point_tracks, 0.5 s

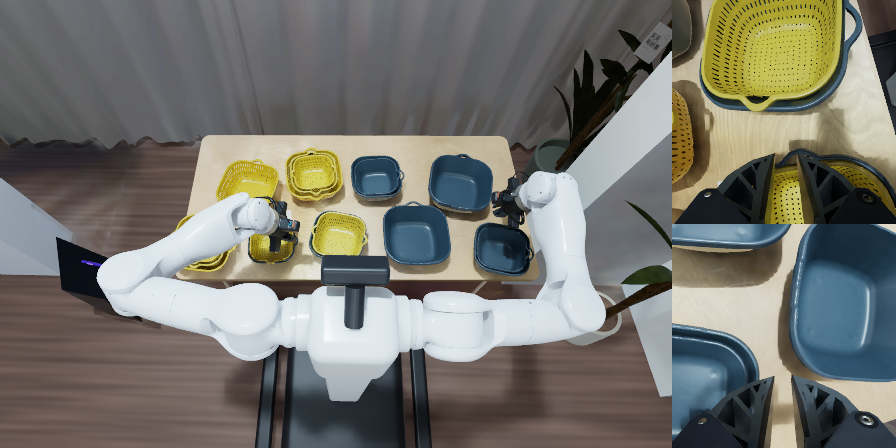R 505 -45 1256, -19 17 97, 10 -97 20, 12. L -135 31 1254, 39 23 89, -14 97 -19, 16. Camera 1240, 0 -46 -89
0: (521.6, 200.7, 1.140)
1: (497.1, 214.5, 1.253)
2: (497.4, 204.6, 1.259)
10: (272.6, 225.0, 1.147)
11: (291.9, 239.4, 1.251)
12: (293.8, 228.1, 1.258)

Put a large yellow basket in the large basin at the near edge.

0: (521.5, 200.7, 1.140)
1: (497.0, 214.5, 1.253)
2: (497.3, 204.7, 1.259)
10: (251.9, 214.1, 1.163)
11: (272.2, 228.0, 1.269)
12: (273.2, 216.5, 1.276)
